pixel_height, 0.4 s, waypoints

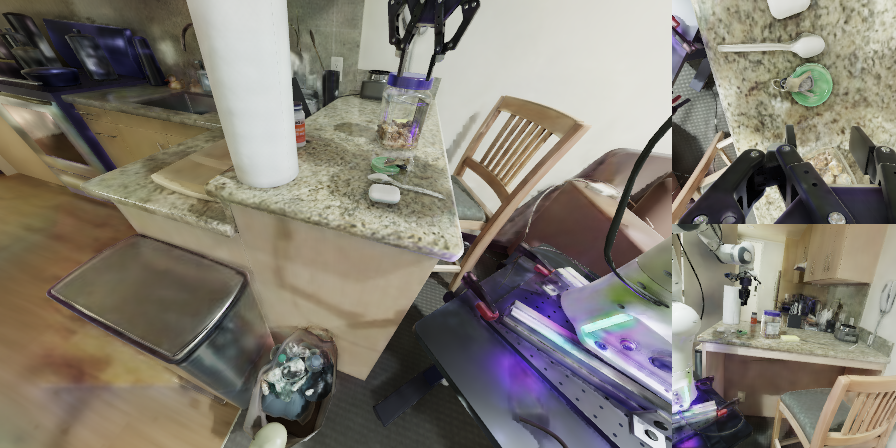R 149 42 479, 0 100 0, -88 0 48, 48. Camera 239, 4 67 75, 100 -6 0

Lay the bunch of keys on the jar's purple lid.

R406096157500437500506
